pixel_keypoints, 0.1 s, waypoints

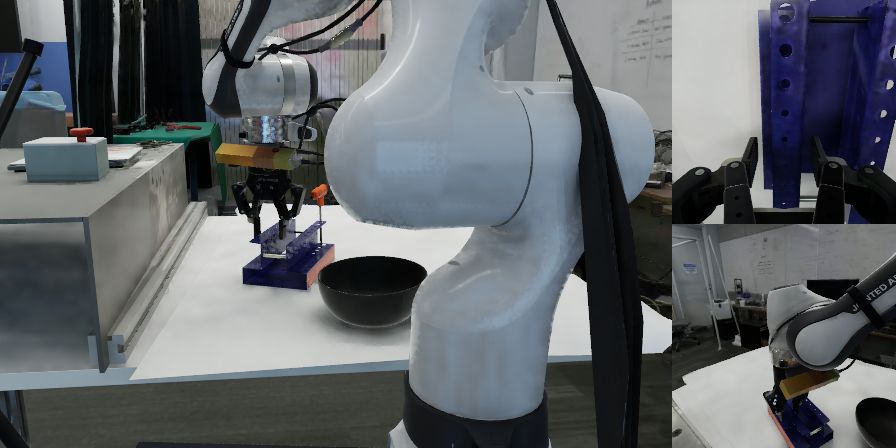R -124 16 1081, 0 97 24, 97 6 -24, 47. Camera 358, 0 -97 -25

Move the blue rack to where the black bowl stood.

R433429498420522498451526499
